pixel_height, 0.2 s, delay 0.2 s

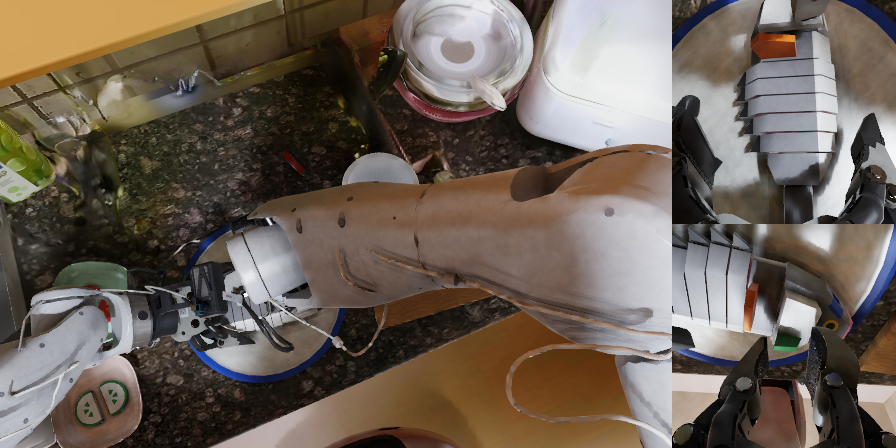R -52 751 143, 0 100 0, 89 0 45, 30. L -140 778 139, 81 53 24, 21 11 -97, 103. Camera 812, 0 94 33, 100 0 0

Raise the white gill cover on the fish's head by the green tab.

R301298061500500500501 L248305029500500500499
